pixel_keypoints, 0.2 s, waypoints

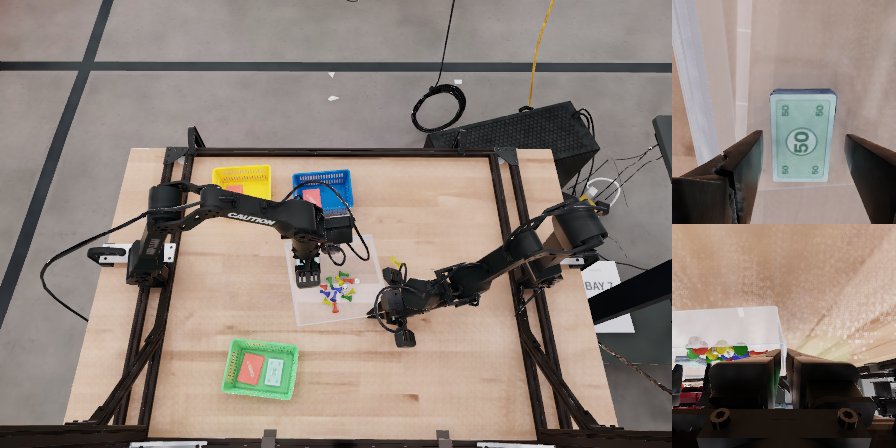R 85 214 1004, -76 37 53, 13 89 -43, 2. L -71 92 1071, 0 42 91, 10 91 -41, 42. Camera 1036, -1 -41 -91

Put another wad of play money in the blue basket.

R580615500535631499537640502 L469528501473568504471542498
